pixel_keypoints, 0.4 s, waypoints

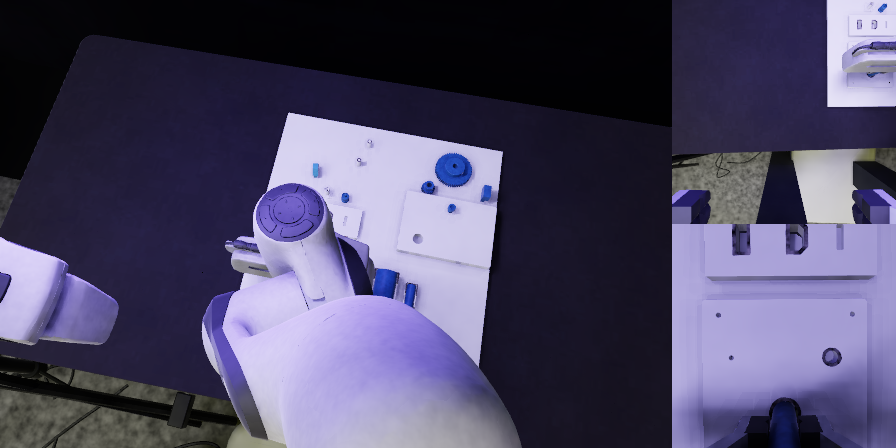R -46 84 777, 0 34 94, 98 19 -7, 15. L -291 83 494, 1 35 94, 98 20 -8, 78. Camera 807, 0 -33 -94

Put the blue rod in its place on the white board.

R465552504464581504476585505 L125581500250644500154610500
